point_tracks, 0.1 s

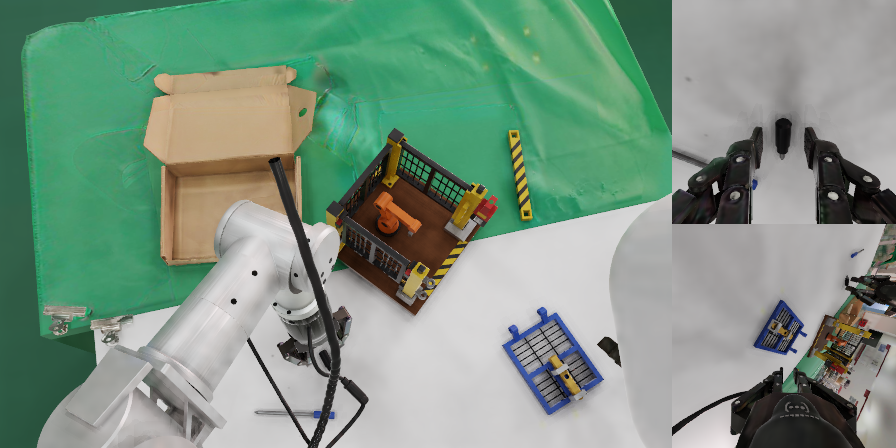R 432 193 892, -39 -49 78, -68 -42 -61, 22. L -19 216 944, 13 53 84, 86 -48 17, 36. Camera 988, 0 -33 -94
0: (679.0, 404.7, 0.799)
1: (618.0, 351.8, 0.905)
2: (607.8, 344.2, 0.880)
10: (312.5, 327.1, 0.843)
11: (339.3, 345.7, 0.949)
12: (310.0, 363.5, 0.939)

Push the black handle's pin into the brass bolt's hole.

0: (679.0, 404.7, 0.799)
1: (618.0, 351.7, 0.905)
2: (607.8, 344.1, 0.880)
10: (312.3, 329.0, 0.848)
11: (339.1, 347.2, 0.954)
12: (309.4, 365.2, 0.944)
